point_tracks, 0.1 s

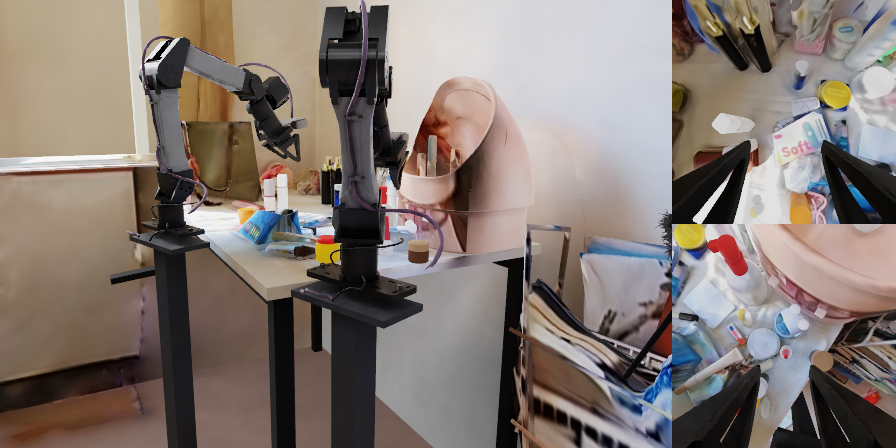R 106 -88 1129, 22 78 59, 88 11 -46, 50. L -135 -200 1551, 46 73 51, 56 21 -80, 71. Camera 305, 0 -98 -20
0: (375.9, 133.8, 1.058)
1: (370.7, 181.8, 1.145)
2: (400.7, 184.0, 1.113)
10: (268.9, 122.6, 1.489)
11: (298.1, 157.9, 1.514)
12: (282.9, 154.6, 1.587)

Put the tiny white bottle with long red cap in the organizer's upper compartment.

0: (371.8, 147.1, 1.052)
1: (366.7, 197.0, 1.131)
2: (394.6, 199.4, 1.101)
10: (270.8, 121.4, 1.506)
11: (297.9, 157.3, 1.540)
12: (277.3, 156.0, 1.600)
